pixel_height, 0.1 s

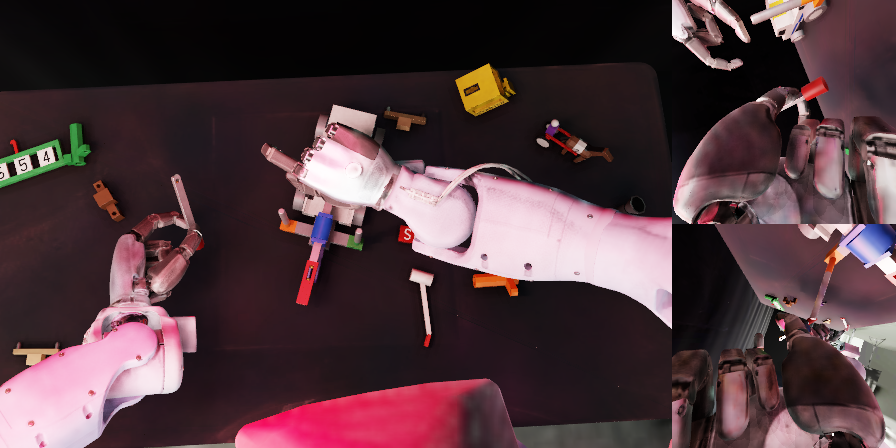R -68 755 243, -63 66 41, 48 75 -46, 35, tips -54 -66 200, -49 -110 200, -28 -75 101, -8 -76 93, 11 -84 84. L -204 812 171, 63 44 64, -77 48 42, 4, tips -42 89 189, -42 100 188, -28 79 97, -7 80 91, 12 87 82. Camera 946, 0 98 20, 100 0 0

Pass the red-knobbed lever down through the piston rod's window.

R286162190500500500502 L200217136494491486496t500500500m500500500r500500500
